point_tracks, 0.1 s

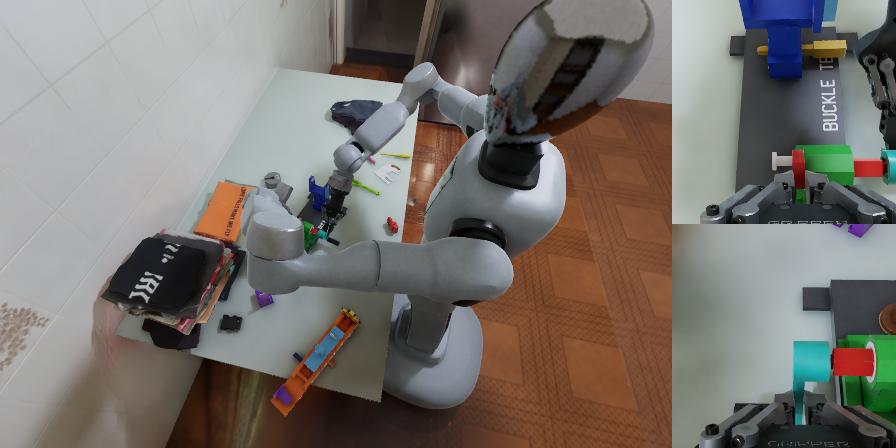R -37 44 1153, -28 89 35, -88 -38 27, 8. L -135 -4 1116, 20 14 97, 88 41 -24, 9. Camera 1041, 0 -57 -82
0: (335.1, 206.2, 1.111)
1: (329.4, 237.4, 1.149)
2: (322.7, 234.4, 1.157)
10: (286.3, 217.5, 0.999)
11: (301.9, 224.5, 1.112)
12: (294.9, 221.1, 1.119)

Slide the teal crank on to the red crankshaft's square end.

0: (333.4, 205.5, 1.113)
1: (326.7, 236.1, 1.152)
2: (321.9, 234.0, 1.157)
10: (286.3, 217.5, 0.999)
11: (300.7, 224.0, 1.113)
12: (296.0, 221.6, 1.118)
